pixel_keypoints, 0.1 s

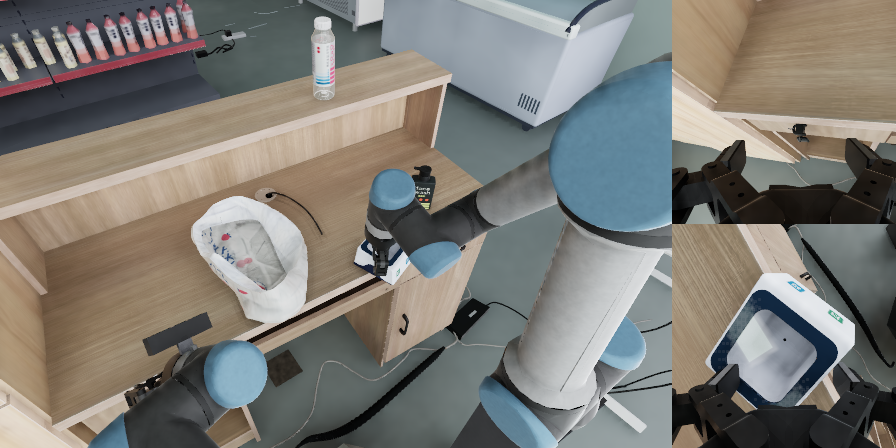R 97 66 950, 0 44 90, 0 90 -44, 85. L -292 262 692, -61 30 73, 69 -25 68, 85. Camera 777, 0 -70 -71

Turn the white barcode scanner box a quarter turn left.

R553508504539510504550575502 L355725500360705502298753497
